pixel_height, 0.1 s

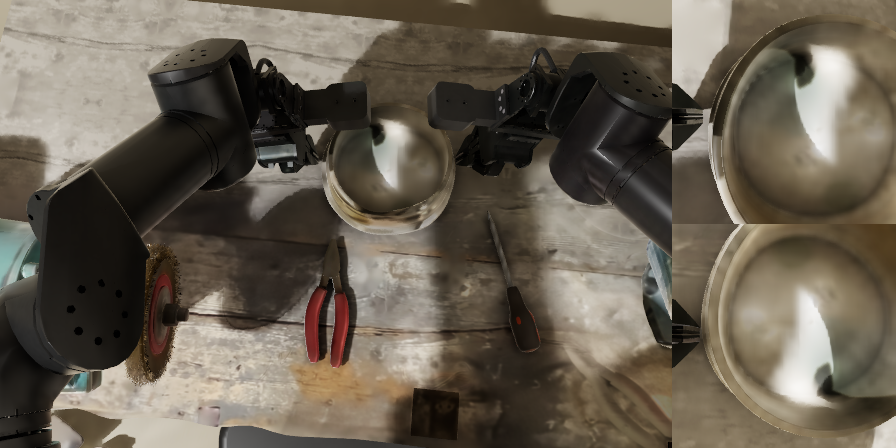R 187 854 351, -30 95 3, 1 -3 100, 0. L -42 853 352, 29 96 3, 0 3 -100, 0. Camera 883, 0 96 29, 100 0 0

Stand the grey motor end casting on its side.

R465160024500500500500 L309160023500500500500
